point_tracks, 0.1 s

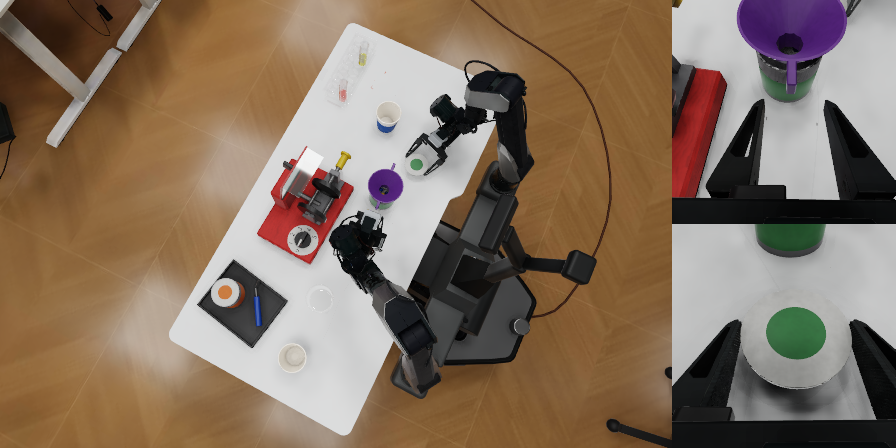R 257 -191 1407, -69 69 22, -67 -72 17, 74. L 105 -17 1260, 34 -66 67, 93 36 -11, 41. Camera 1357, -1 -23 -97
0: (446.5, 134.9, 1.380)
1: (428.7, 173.6, 1.399)
2: (407.7, 152.7, 1.415)
10: (360.5, 247.5, 1.179)
11: (383.5, 221.7, 1.257)
12: (363.3, 213.9, 1.263)

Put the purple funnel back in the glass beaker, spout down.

0: (446.5, 134.9, 1.380)
1: (427.7, 172.6, 1.400)
2: (408.6, 153.7, 1.414)
10: (360.6, 247.3, 1.178)
11: (383.2, 221.2, 1.255)
12: (363.0, 213.4, 1.261)
